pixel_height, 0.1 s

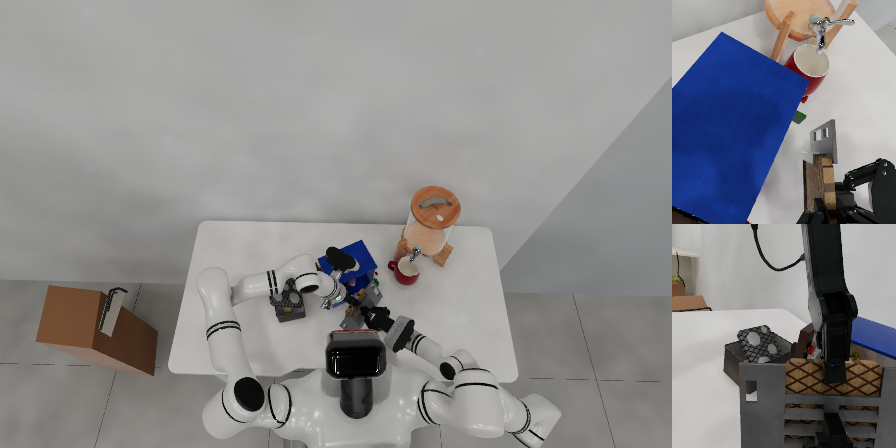R 98 1257 398, -63 50 59, 59 -18 79, 14. L 58 1202 416, 40 91 11, 75 -26 -61, 10. Camera 1396, 0 87 50, 100 0 0

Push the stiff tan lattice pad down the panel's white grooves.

R367313139500500500486 L355302187500500500490
